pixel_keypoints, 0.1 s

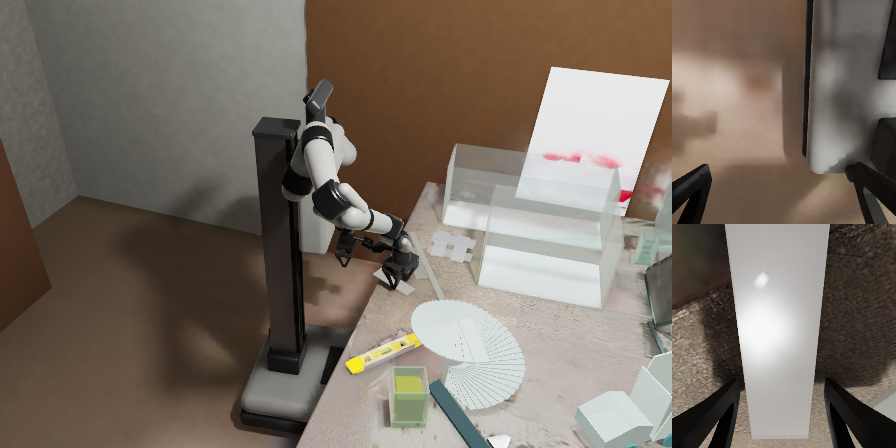R 201 184 1922, 1 83 56, 72 -40 57, 55. L 43 141 2499, 1 83 56, -20 55 -81, 89. Base. Camera 1249, 0 -83 -56

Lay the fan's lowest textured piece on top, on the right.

R565541500556594501570580499 L510515500508564498513538502 B500500500
